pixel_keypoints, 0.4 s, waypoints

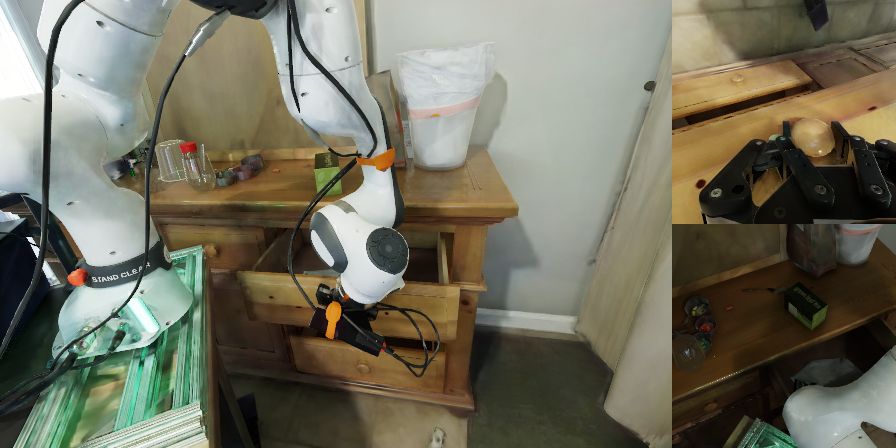R 7 208 768, -21 50 84, -92 -40 1, 46. Camera 353, -10 -88 -47

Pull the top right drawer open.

R512618474506644477495639477
